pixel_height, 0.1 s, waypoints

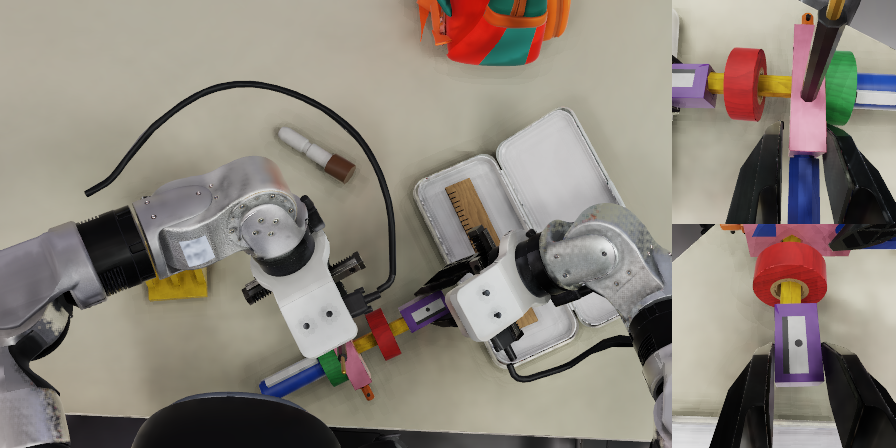R 90 855 174, -73 66 -17, -48 -32 82, 23. L -5 848 156, 34 86 -38, -88 15 -45, 17. Camera 913, 0 96 28, 100 0 0

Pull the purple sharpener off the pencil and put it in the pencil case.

R454291065502502497477 L329323064500500502483
